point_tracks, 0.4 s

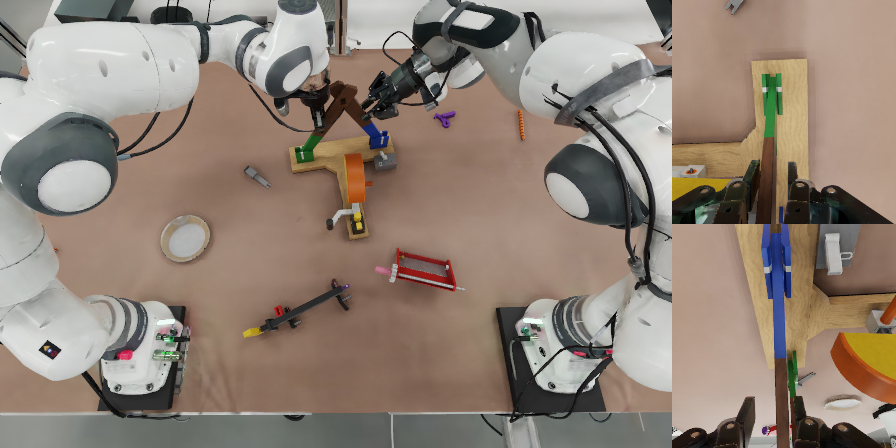R 80 -309 912, -70 36 61, 17 92 -35, 32. L -42 -273 913, 7 34 94, -16 -92 35, 24. Camera 934, -1 -35 -94
0: (401.2, 84.3, 0.839)
1: (363.3, 103.9, 0.921)
2: (367.1, 119.1, 0.903)
10: (315.1, 93.7, 0.800)
11: (319.7, 118.2, 0.921)
12: (322.0, 131.2, 0.905)

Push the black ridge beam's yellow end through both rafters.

0: (426.3, 67.6, 0.794)
1: (384.1, 89.9, 0.877)
2: (388.8, 105.6, 0.858)
10: (309.0, 73.4, 0.735)
11: (314.6, 102.9, 0.855)
12: (316.9, 116.7, 0.839)
